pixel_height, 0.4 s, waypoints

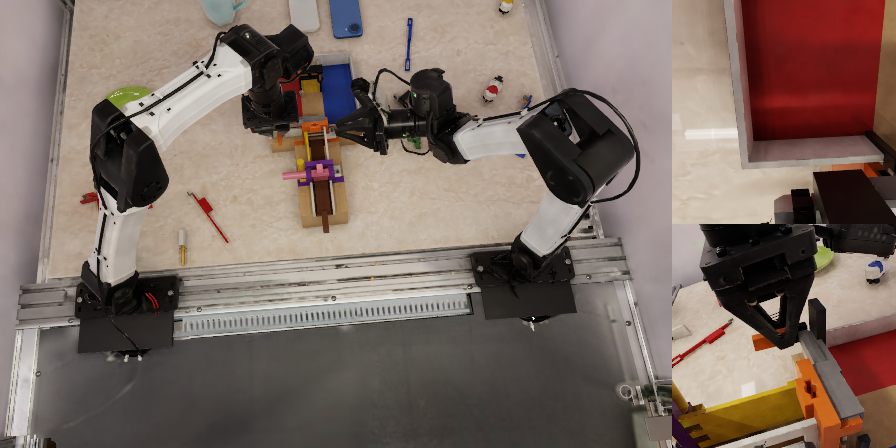R 9 795 426, -97 25 6, 12 25 96, 17. L -123 823 434, 2 100 -2, 99 -2 12, 18. Camera 912, 0 96 28, 100 0 0

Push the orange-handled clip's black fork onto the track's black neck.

R346121104497507491525 L275127118499501500501
